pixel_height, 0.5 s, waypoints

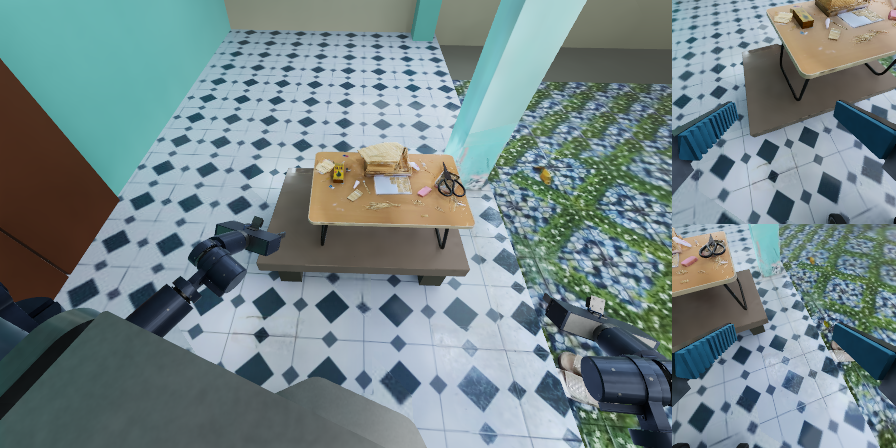R 585 692 290, 27 68 68, 92 1 -38, 92. L -207 737 552, 25 67 70, 94 1 -34, 92. Base. Head 22 52. Camera 860, 1 79 62, 100 -1 0

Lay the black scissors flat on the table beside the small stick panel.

R568305168500500500500 L269230124 B523493490
